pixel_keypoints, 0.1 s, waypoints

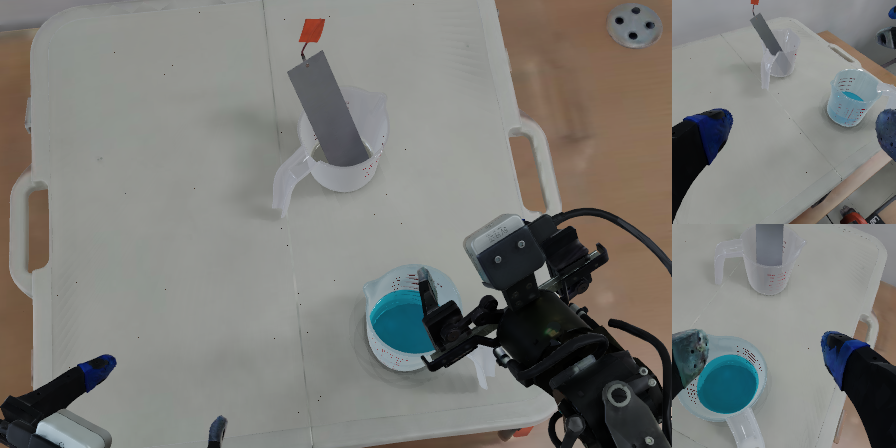R 108 23 779, -41 -52 75, 85 -52 10, 71. L -130 127 689, 47 -68 57, 88 42 -23, 93. Camera 913, 0 -37 -93

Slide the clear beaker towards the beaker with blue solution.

R658567516537493511620413513
